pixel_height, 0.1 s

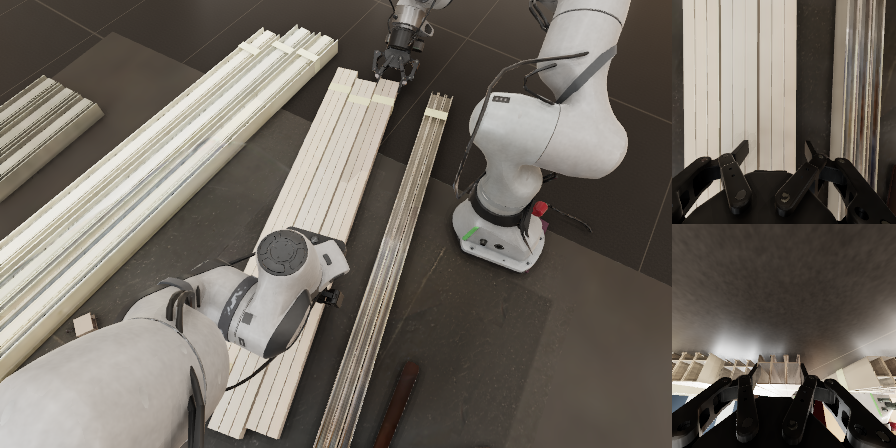R 162 864 929, -25 68 -69, 94 0 -34, 64. L -58 824 257, 5 99 14, 95 0 -31, 88. Camera 886, 0 88 47, 100 0 0

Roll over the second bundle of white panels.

R389084042497497501460 L309296062500500501499
